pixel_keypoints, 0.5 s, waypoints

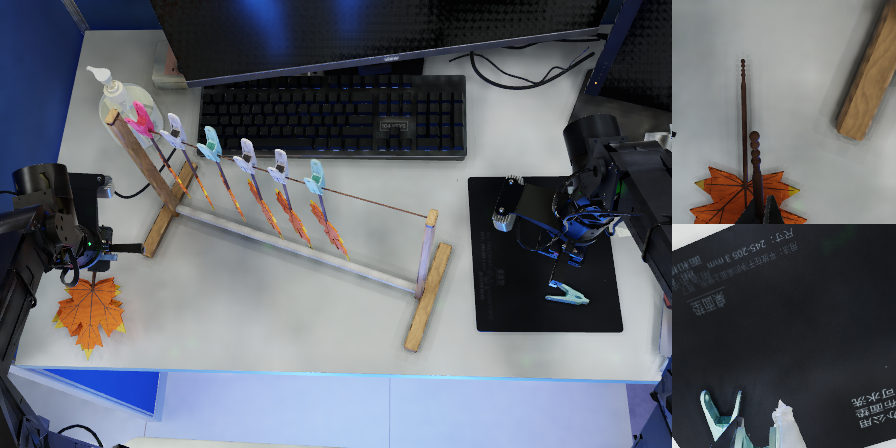R 299 26 946, -5 35 94, 37 -86 34, 16. L -346 41 989, -6 11 99, 100 5 5, 2. Camera 987, -6 -38 -92

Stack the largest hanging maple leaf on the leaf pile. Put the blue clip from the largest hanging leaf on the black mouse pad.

R750495536723554533726536527 L232496550257528540245528539
